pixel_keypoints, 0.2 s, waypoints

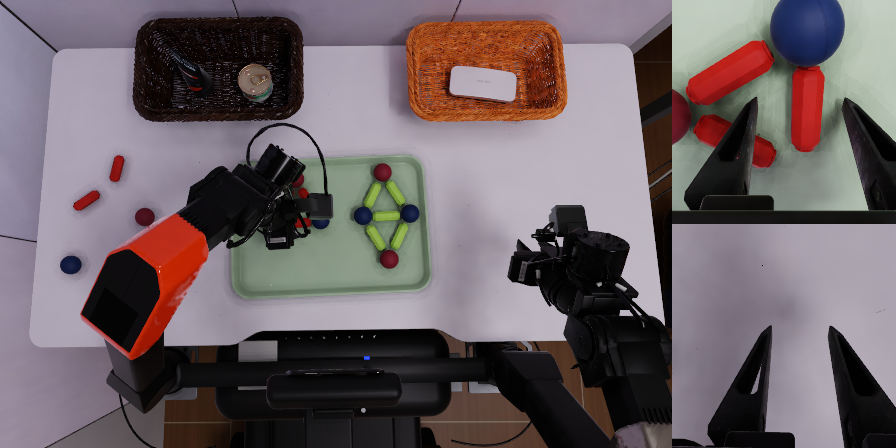R 326 35 756, -1 -44 90, 100 0 1, 35. L -76 -6 862, 34 13 93, 3 99 -15, 53. Camera 874, 0 -15 -99

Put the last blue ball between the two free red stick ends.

R726591500676531500711531500 L424483462460524468458461464
